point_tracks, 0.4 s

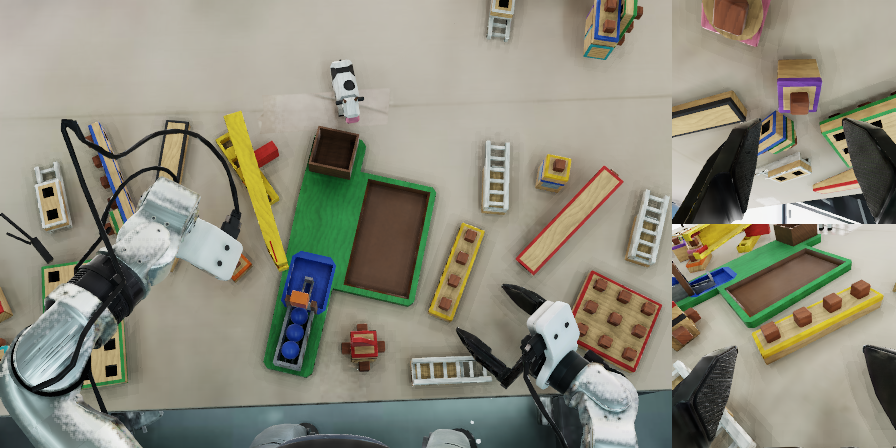R 184 109 900, -69 -53 49, 72 -57 39, 82. L -213 28 894, -26 23 94, -36 88 -31, 51. Camera 928, 0 -31 -95
0: (569.1, 375.7, 0.841)
1: (458.9, 339.9, 0.880)
2: (512.5, 288.1, 0.920)
10: (165.4, 224.4, 0.782)
11: (148.4, 273.1, 0.883)
12: (173.7, 221.2, 0.905)

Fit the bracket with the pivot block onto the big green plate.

0: (569.1, 375.7, 0.841)
1: (458.9, 339.9, 0.880)
2: (512.6, 288.1, 0.920)
10: (165.7, 225.1, 0.783)
11: (148.6, 274.7, 0.884)
12: (174.1, 222.2, 0.907)
